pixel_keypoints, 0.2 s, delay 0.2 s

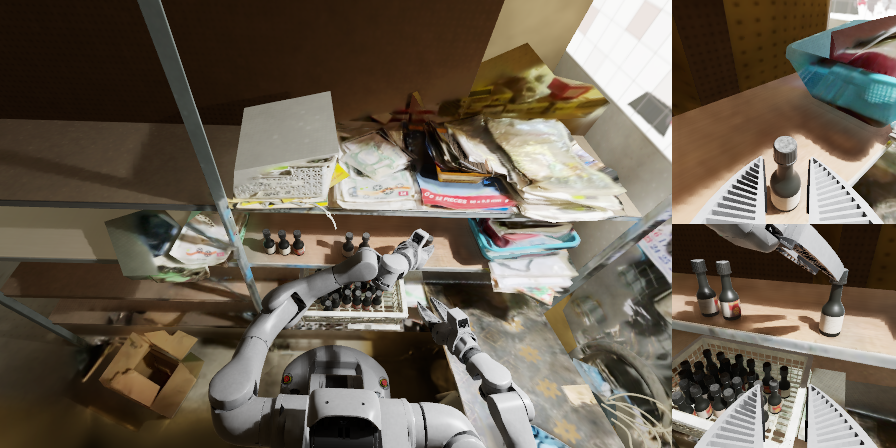R 311 274 1096, -26 -37 89, 96 -21 20, 43. L 323 73 1152, 54 -17 83, 76 52 -38, 41. Camera 1075, 3 -62 -79

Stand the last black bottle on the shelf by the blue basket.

R609652500580623499599614501 L562547477586549472569529480
